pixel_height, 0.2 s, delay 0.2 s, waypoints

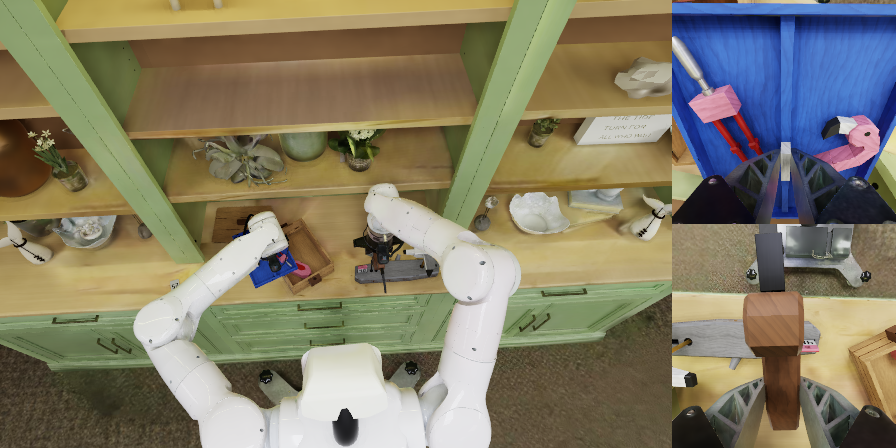R 99 1086 595, -1 100 10, -100 0 -8, 26. L -258 1124 620, -21 92 33, -88 -3 -47, 7. Camera 1265, -2 84 54, 100 2 0

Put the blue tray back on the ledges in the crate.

R376252179500500500474 L281249118501502501493
